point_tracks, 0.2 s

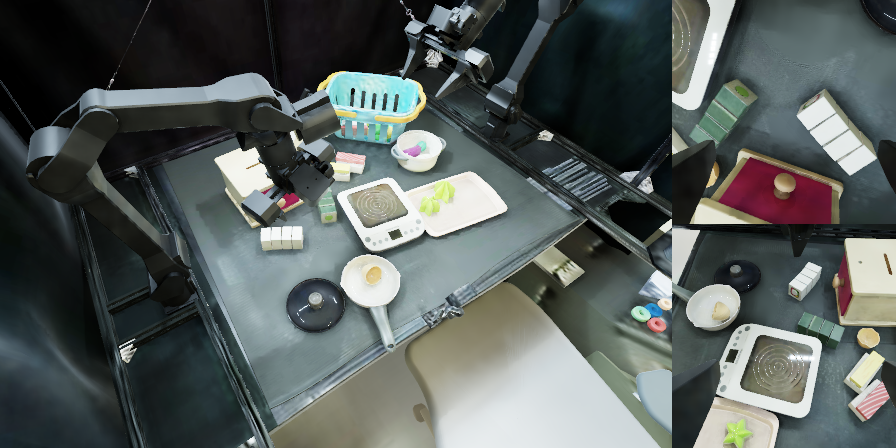R 167 -271 721, -59 77 22, -61 -61 51, 86. L -71 -46 715, 15 47 87, -63 72 -29, 86. Camera 683, 0 -63 -78
0: (464.5, 28.1, 0.694)
1: (443.5, 95.7, 0.694)
2: (403.6, 72.4, 0.747)
10: (281.6, 161.1, 0.610)
11: (279.9, 220.0, 0.699)
12: (316.5, 181.0, 0.730)

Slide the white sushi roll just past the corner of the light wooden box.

10: (285.7, 186.5, 0.625)
11: (268.1, 230.9, 0.721)
12: (314.7, 204.4, 0.748)
